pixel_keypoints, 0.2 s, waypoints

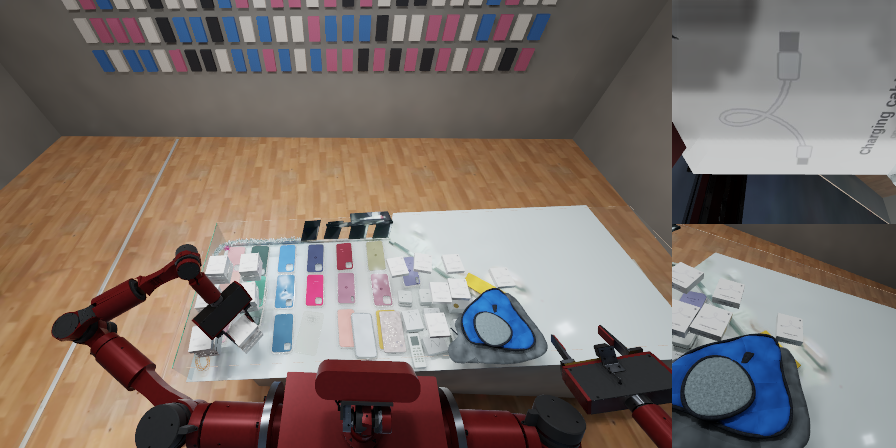R 549 257 659, 4 -43 90, 95 -28 -18, 92. L -305 341 943, 31 76 56, 60 -62 51, 73. Camera 1017, -2 -65 -76

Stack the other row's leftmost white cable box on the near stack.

R786744500717676499767662501 L388626511416644506398675513
